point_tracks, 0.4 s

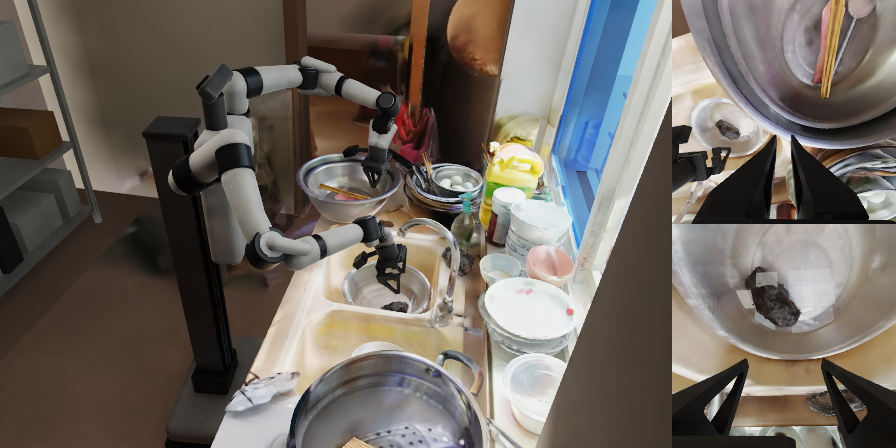R 182 162 1547, 37 81 45, 25 -56 79, 89. L 122 -129 1697, -4 81 58, 44 -51 74, 16. Camera 1143, 0 -83 -56
0: (385.5, 247.2, 1.493)
1: (396.1, 292.6, 1.503)
2: (402.2, 268.4, 1.590)
10: (377.8, 149.3, 1.627)
11: (376.9, 180.7, 1.710)
12: (372.4, 185.9, 1.683)

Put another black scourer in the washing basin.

0: (406.1, 219.4, 1.527)
1: (417.8, 264.1, 1.530)
2: (431.8, 241.1, 1.603)
10: (377.8, 149.4, 1.627)
11: (377.0, 180.6, 1.711)
12: (372.3, 186.0, 1.683)
